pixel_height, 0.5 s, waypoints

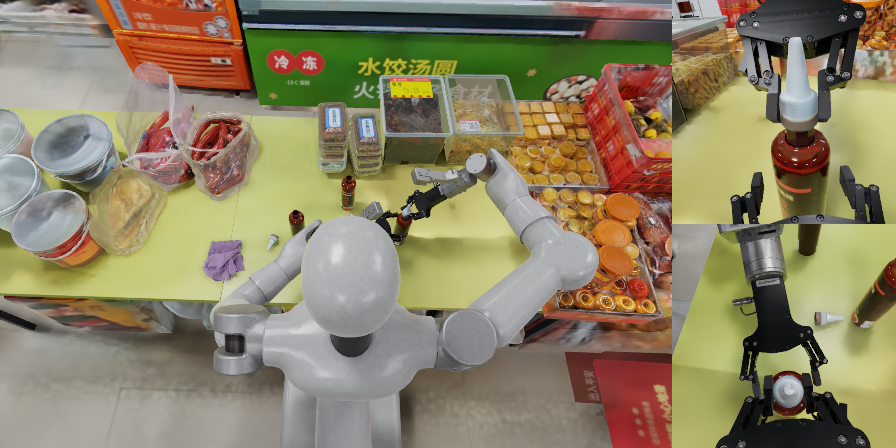R 231 1066 631, -70 70 -13, -18 0 98, 27. L 213 1143 626, 92 24 31, 32 0 -95, 71. Camera 1258, 1 88 48, 100 -1 0

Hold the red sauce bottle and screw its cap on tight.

R407212187501500500484 L400225113
